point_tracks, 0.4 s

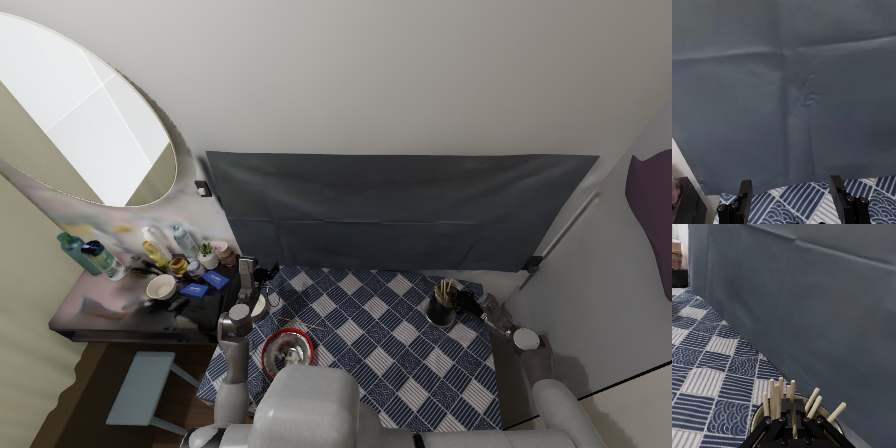R 401 245 1075, -63 -41 65, 70 -67 25, 3. L -259 148 1134, 14 -55 82, 99 9 -11, 70. Camera 1183, -3 -66 -75
0: (482.1, 314.2, 0.996)
1: (447.9, 295.9, 1.072)
2: (451.9, 291.1, 1.078)
10: (254.7, 286.9, 1.035)
11: (278.1, 265.0, 1.129)
12: (254.7, 262.5, 1.139)

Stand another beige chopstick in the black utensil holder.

0: (482.2, 314.6, 0.996)
1: (446.4, 298.2, 1.070)
2: (453.5, 289.7, 1.080)
